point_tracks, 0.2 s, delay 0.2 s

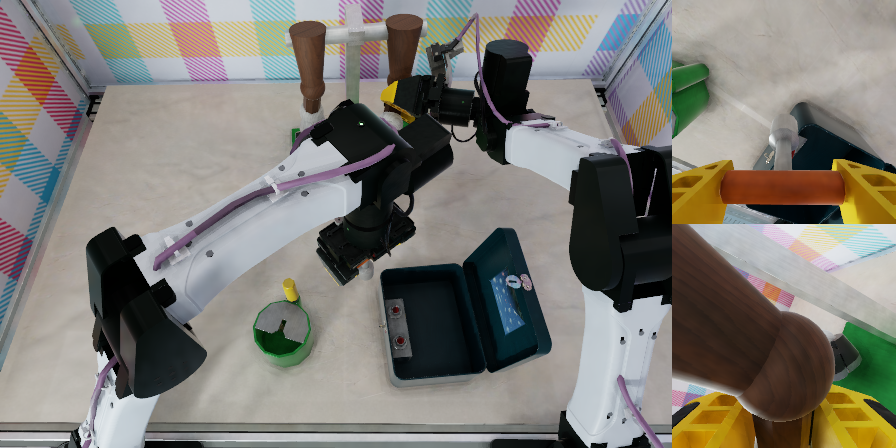R 89 -205 717, -94 -19 29, 28 8 96, 29. L 42 46 608, 5 47 88, 80 -54 25, 64. Camera 701, -2 -49 -87
0: (463.9, 108.2, 0.681)
1: (387.2, 94.6, 0.693)
2: (392.1, 105.1, 0.740)
10: (367.1, 214.8, 0.502)
11: (388.7, 240.1, 0.618)
12: (342.0, 273.7, 0.597)

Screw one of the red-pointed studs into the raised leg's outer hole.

0: (463.9, 108.2, 0.681)
1: (388.7, 97.8, 0.707)
2: (390.7, 102.2, 0.726)
10: (394.2, 258.4, 0.446)
11: (407.3, 286.2, 0.555)
12: (377.3, 299.0, 0.552)
